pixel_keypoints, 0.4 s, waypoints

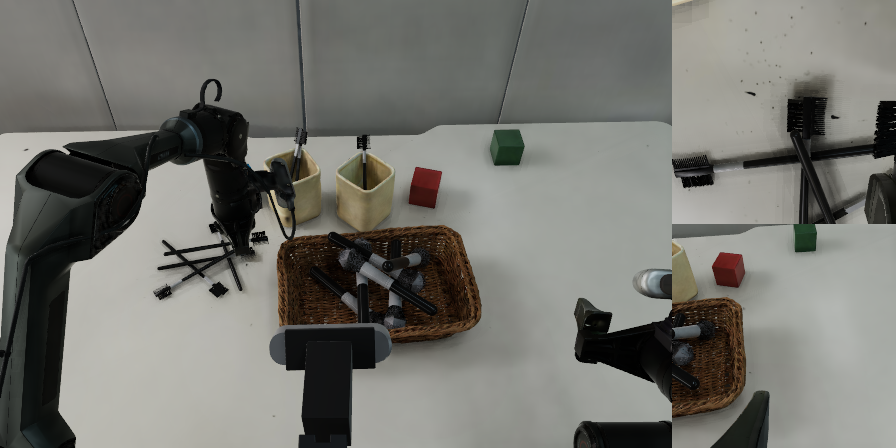R 310 93 645, 2 -31 95, 100 7 0, 101. L -152 25 981, 0 67 75, 25 72 -65, 4. Camera 834, 0 -66 -75

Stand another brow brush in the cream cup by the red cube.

R856729500740629500853640500 L393437493405525496403511493
